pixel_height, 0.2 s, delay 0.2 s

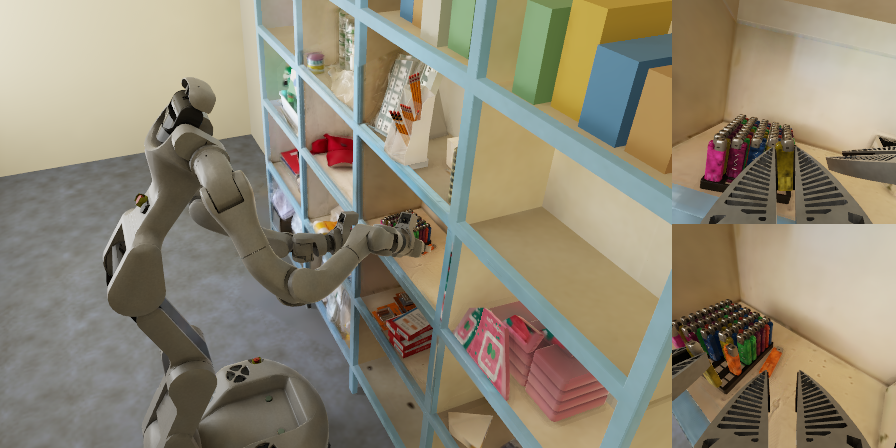R 286 1196 1610, 46 58 67, 86 -12 -49, 36. L 193 1185 1678, 89 15 44, 46 -24 -85, 22. Base. Camera 1269, 0 56 83, 100 0 0

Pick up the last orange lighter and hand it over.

R423248068500501505502 L393233081501500500489 B500500500
